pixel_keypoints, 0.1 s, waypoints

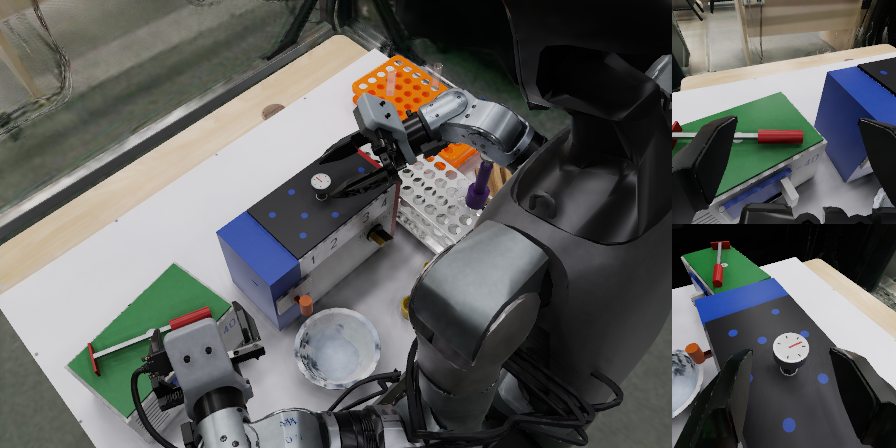R -4 -63 750, -89 41 18, -26 -80 55, 51. L -151 109 637, -35 -61 71, 93 -31 19, 82. Camera 773, 0 -55 -84

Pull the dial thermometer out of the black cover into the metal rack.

R575374504498464505485407501 L387785500
